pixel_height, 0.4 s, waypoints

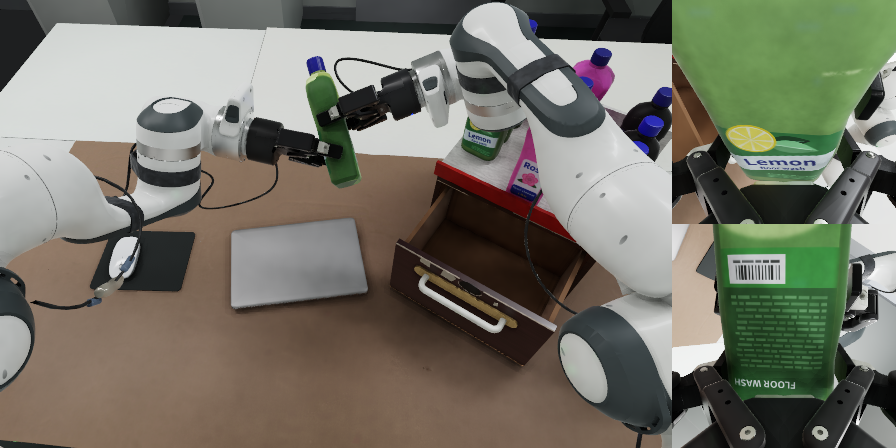R -25 534 613, -93 35 -15, -20 -78 -59, 84. L 8 564 563, 97 9 -22, -5 -82 -56, 88. Camera 924, -1 80 60, 100 1 0

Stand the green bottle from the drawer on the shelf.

R325126390500500500478 L348155366502503495500
